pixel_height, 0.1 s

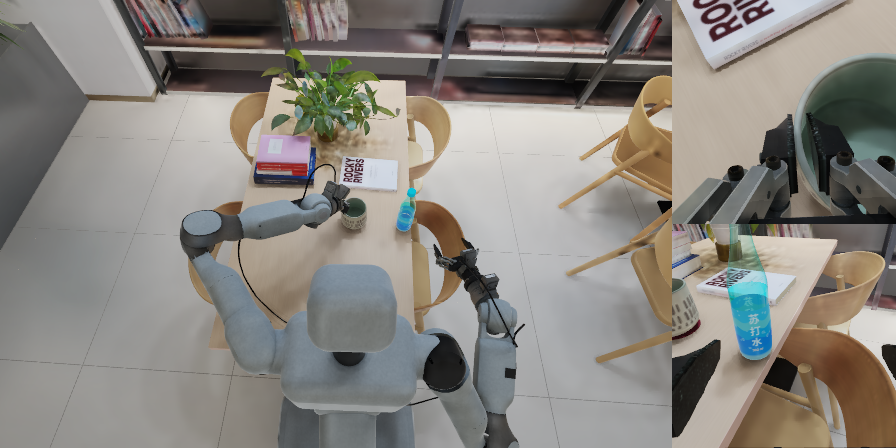R 357 1105 591, -24 27 93, 97 2 25, 100. L 21 1197 811, 32 77 56, 84 4 -54, 9. Camera 1271, -1 86 51, 100 2 0

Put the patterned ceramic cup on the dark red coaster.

L347203074500500500521
